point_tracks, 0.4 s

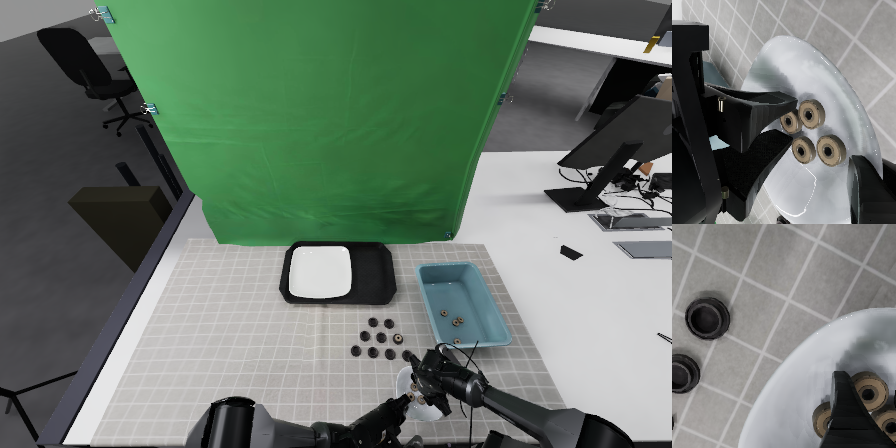R 244 444 746, 17 64 75, 43 64 -64, 29. L 170 471 710, 64 17 75, -54 79 28, 3. Camera 923, -2 -69 -72
0: (430.6, 379.3, 0.655)
1: (420.9, 379.8, 0.761)
2: (432.5, 398.2, 0.730)
10: (377.4, 425.3, 0.620)
11: (399.6, 410.6, 0.713)
12: (405.1, 405.1, 0.706)

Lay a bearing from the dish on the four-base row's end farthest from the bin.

0: (429.9, 380.1, 0.660)
1: (420.3, 380.6, 0.766)
2: (431.6, 398.7, 0.735)
10: (377.5, 425.3, 0.620)
11: (400.2, 410.0, 0.712)
12: (404.9, 405.3, 0.706)
